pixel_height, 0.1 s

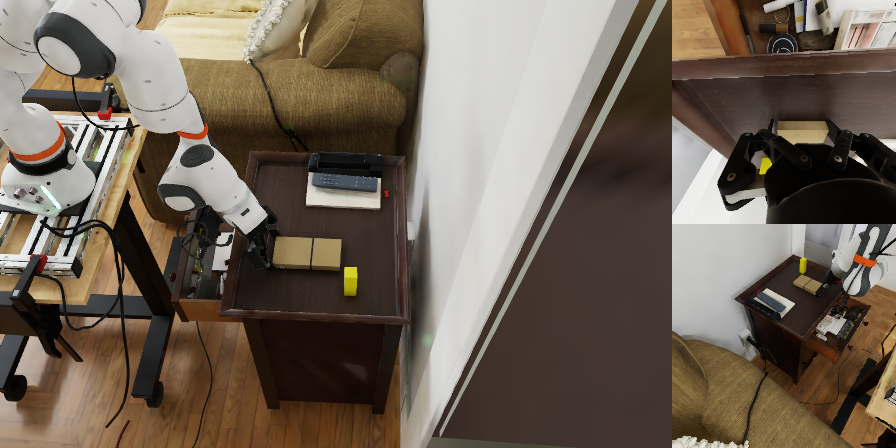R -142 1135 752, 38 92 -9, 13 4 99, 88. Camera 1141, 0 80 60, 100 0 0

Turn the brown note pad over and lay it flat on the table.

R277252008505499500500
